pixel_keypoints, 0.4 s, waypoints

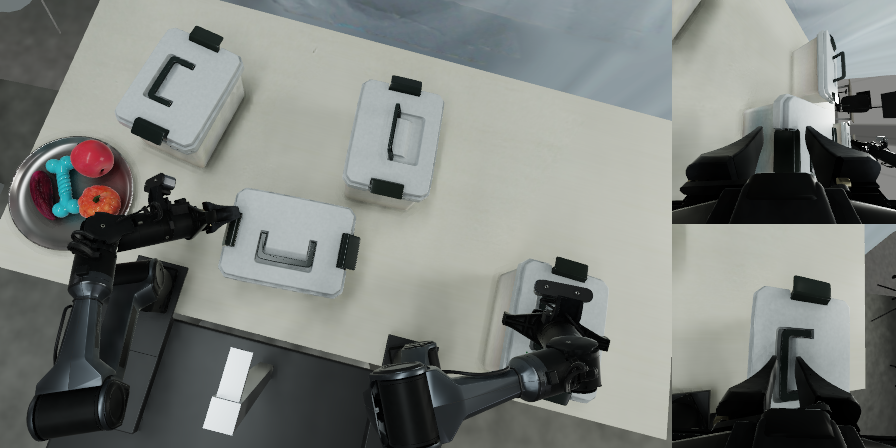R 385 174 818, 26 -6 96, 95 22 -24, 22. L -212 -19 846, 71 -18 68, 68 -8 -73, 53. Camera 981, 7 -23 -97

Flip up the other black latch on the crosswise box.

R723672500699638499719645500 L331505506401486502385491500
